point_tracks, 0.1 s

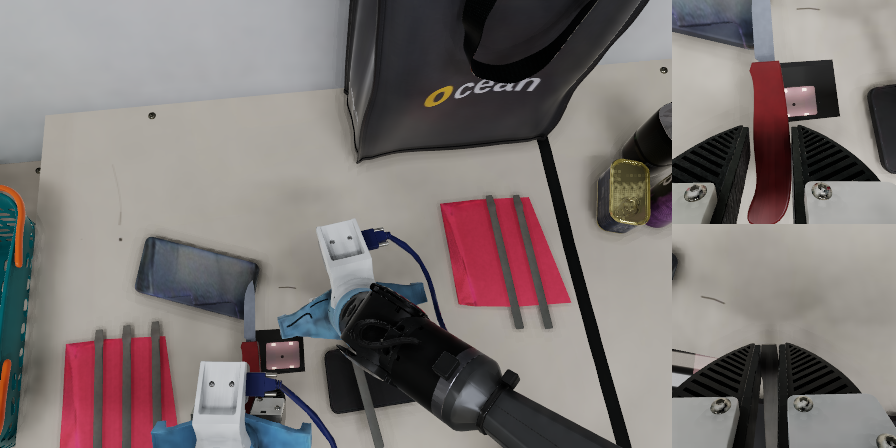R 6 98 674, -14 3 99, 96 -22 15, 11. L -107 204 644, 2 -22 97, 100 1 -2, 26. Camera 733, -1 -33 -94
0: (357.6, 313.1, 0.555)
1: (328.5, 303.6, 0.672)
2: (352.1, 297.7, 0.676)
10: (226.8, 454.0, 0.527)
11: (267.9, 390.9, 0.643)
12: (230.2, 390.1, 0.644)

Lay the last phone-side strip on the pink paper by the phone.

0: (370.0, 292.4, 0.505)
1: (313.2, 265.3, 0.609)
2: (333.6, 257.5, 0.617)
10: (187.3, 445.8, 0.484)
11: (236.8, 382.2, 0.600)
12: (220.0, 378.3, 0.601)
